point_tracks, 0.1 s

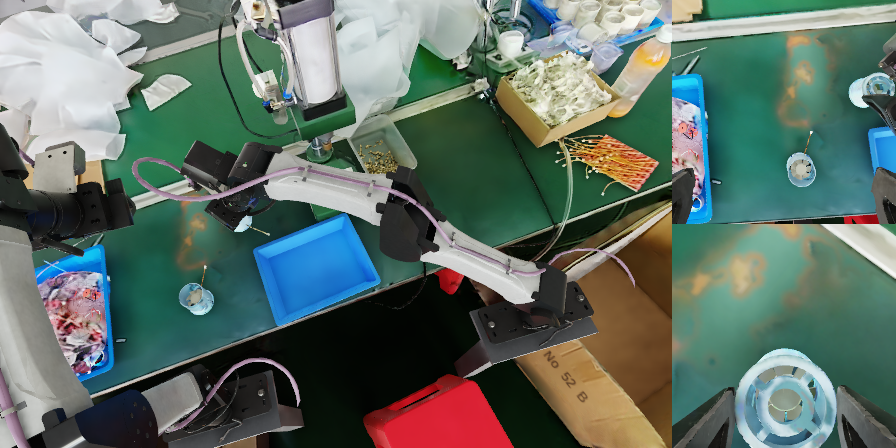R -218 -35 833, -36 17 92, 52 -78 35, 51. L -360 -13 608, -5 -2 100, 96 -26 4, 90. Camera 809, -10 -45 -89
0: (239.5, 193.5, 0.722)
1: (221.0, 220.2, 0.820)
2: (241.8, 194.3, 0.845)
10: (45.9, 214.6, 0.488)
11: (134.8, 205.9, 0.610)
12: (63.7, 224.6, 0.605)

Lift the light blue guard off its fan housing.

0: (242.7, 197.8, 0.734)
1: (228.0, 224.2, 0.835)
2: (246.7, 200.3, 0.857)
